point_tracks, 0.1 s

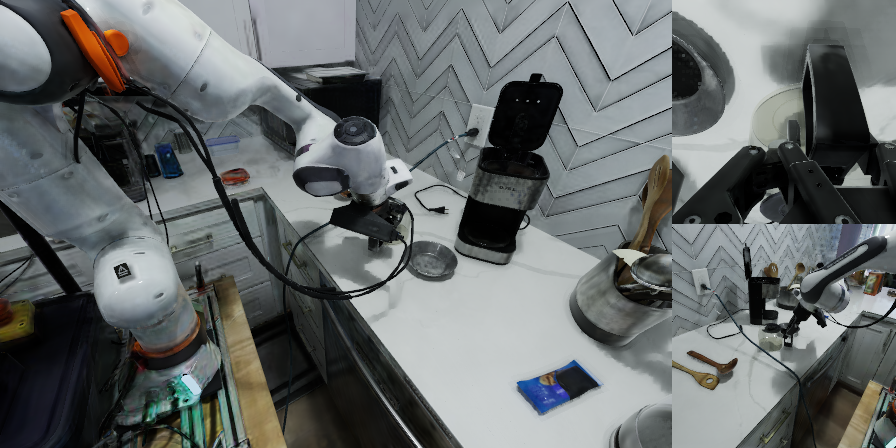R 117 7 755, 26 48 84, -86 -28 42, 42. Camera 515, -2 -82 -57
0: (373.2, 202.1, 0.655)
1: (390.7, 230.0, 0.742)
2: (369.3, 223.5, 0.768)

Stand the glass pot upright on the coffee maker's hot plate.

0: (372.3, 202.2, 0.655)
1: (382.3, 227.9, 0.751)
2: (375.0, 225.7, 0.760)
